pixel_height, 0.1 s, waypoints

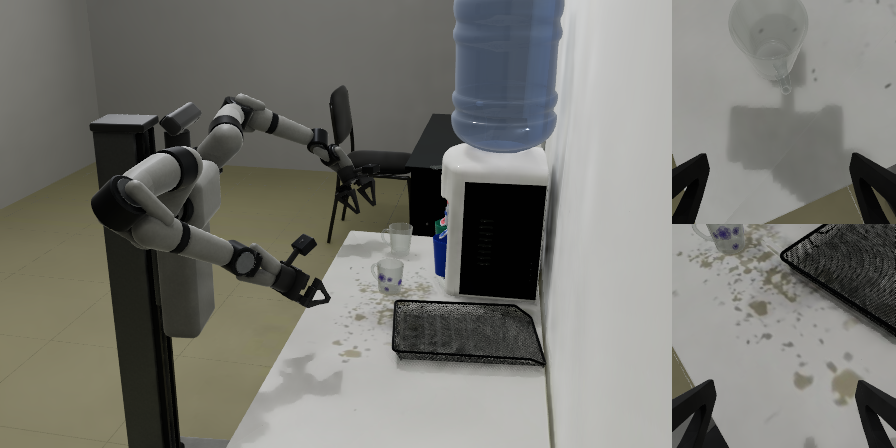R -51 733 1554, 65 56 51, 62 0 -79, 89. L 89 740 2190, 47 82 -33, -57 0 -82, 89. Base. Camera 873, 0 34 94, 100 0 0

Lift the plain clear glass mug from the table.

R314292140499500500500 L365206133501500501500 B514495500
